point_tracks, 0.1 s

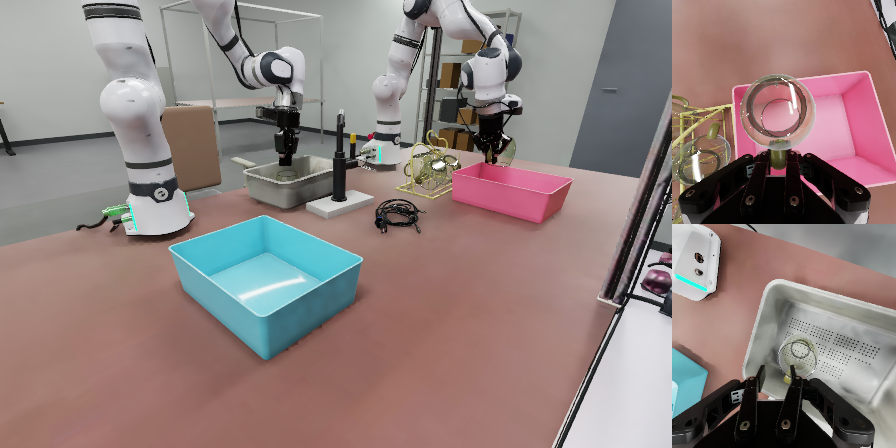R -170 -207 1162, -9 98 18, 29 -15 94, 44. L 541 -226 1204, 25 81 53, 60 30 -74, 17. Camera 429, 1 -91 -40
0: (287.9, 125.8, 1.140)
1: (281.5, 162.4, 1.132)
2: (289.6, 162.7, 1.192)
10: (490.6, 126.4, 1.140)
11: (496.2, 160.2, 1.190)
12: (486.2, 158.4, 1.218)

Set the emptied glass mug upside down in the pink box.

10: (489.9, 131.9, 1.142)
11: (492.3, 164.8, 1.202)
12: (486.8, 163.8, 1.216)
